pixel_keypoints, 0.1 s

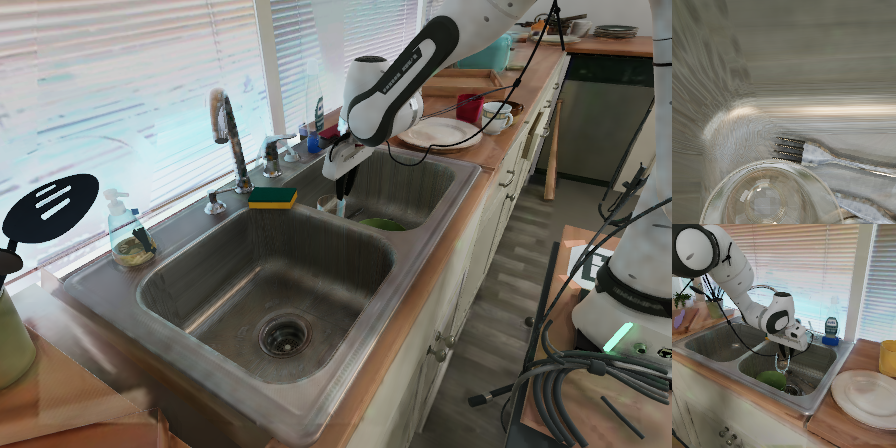R 18 -83 945, -16 77 62, 53 -47 71, 29. Camera 445, -3 -82 -58

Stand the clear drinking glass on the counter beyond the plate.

R511407520498471516508458522
